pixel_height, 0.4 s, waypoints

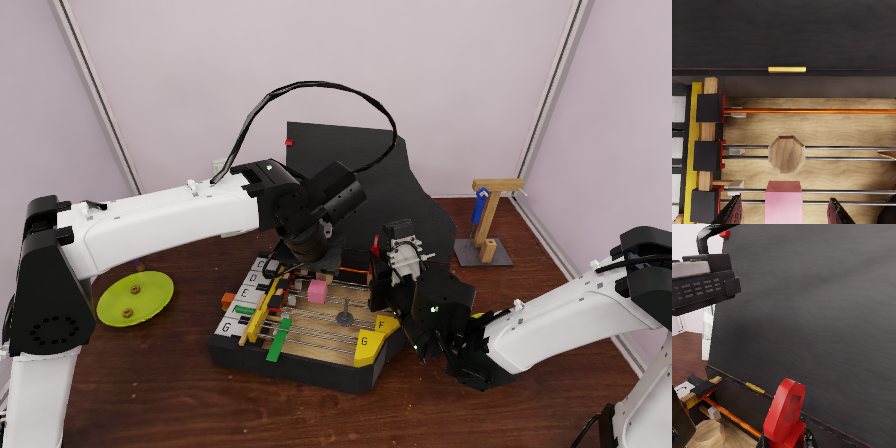R 70 437 460, -35 0 94, 94 0 35, 18. L -34 456 465, 12 87 48, 97 0 -24, 50. Camera 630, 0 62 78, 100 1 0

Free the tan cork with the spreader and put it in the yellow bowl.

R378268165498500497482 L319262174500500500501
